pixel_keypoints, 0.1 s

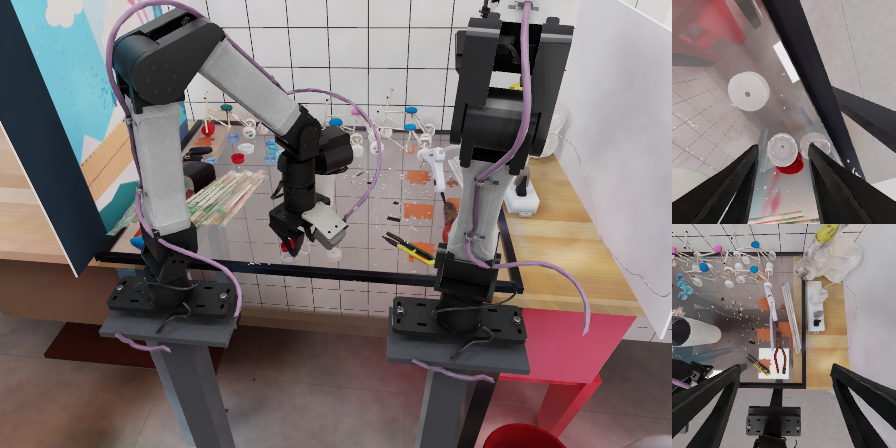R 257 -238 806, 5 39 92, 99 6 -8, 90. L -64 36 942, 0 79 62, -60 49 -63, 49. Camera 635, -1 -79 -62

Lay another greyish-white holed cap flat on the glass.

R676199500 L464450500454543498479513502
